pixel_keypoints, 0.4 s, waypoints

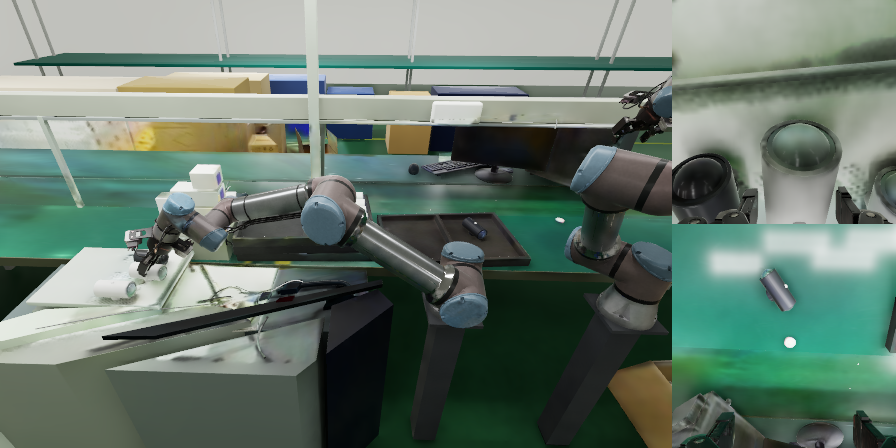R 985 -281 1229, 6 47 88, -100 2 5, 88. L -614 142 1184, -57 65 51, -14 53 -84, 60. Camera 796, 0 -85 -53

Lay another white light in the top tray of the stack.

L326534504310573519317562490
